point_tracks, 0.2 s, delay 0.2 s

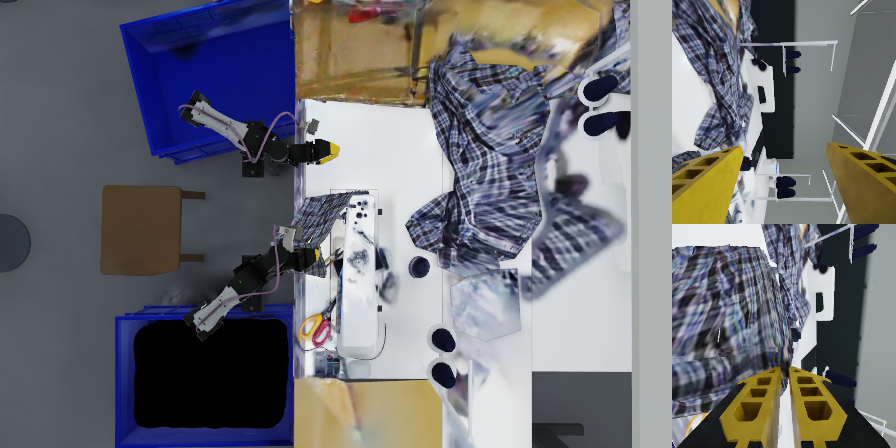R -63 88 1637, 82 -20 54, 55 4 -83, 7. L -2 -216 1616, 100 -5 5, 4 -3 -100, 81. Camera 2017, 0 -2 -100
0: (280.6, 262.3, 1.573)
1: (312.9, 252.7, 1.648)
2: (317.6, 253.4, 1.626)
10: (295.1, 153.7, 1.611)
11: (336.0, 148.9, 1.566)
12: (334.6, 154.3, 1.667)

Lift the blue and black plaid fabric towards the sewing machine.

0: (280.5, 262.4, 1.573)
1: (313.5, 252.8, 1.646)
2: (316.9, 253.4, 1.629)
10: (300.6, 136.5, 1.640)
11: (339.2, 150.3, 1.599)
12: (335.5, 151.9, 1.712)
